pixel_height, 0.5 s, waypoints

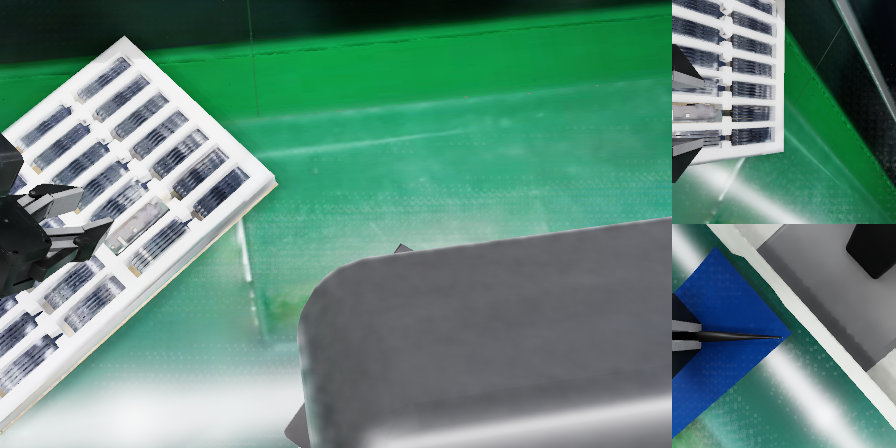R 46 861 172, 0 100 0, -81 0 58, 7. L -245 757 294, 51 69 52, 71 0 -70, 39. Camera 881, 0 94 35, 100 0 0

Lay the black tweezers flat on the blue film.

R380362019500500500538 L083216124500500500501
